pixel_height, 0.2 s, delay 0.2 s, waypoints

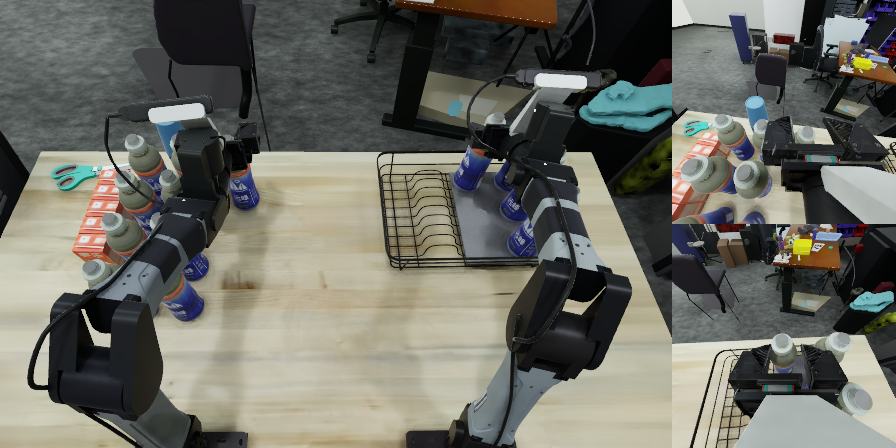R 351 619 600, 3 47 88, 100 1 -4, 61. L -221 589 568, -10 24 96, 99 -4 11, 67. Camera 848, 1 86 50, 100 -1 0

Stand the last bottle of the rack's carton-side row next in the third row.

R496120243503499499439 L226149227485500502501
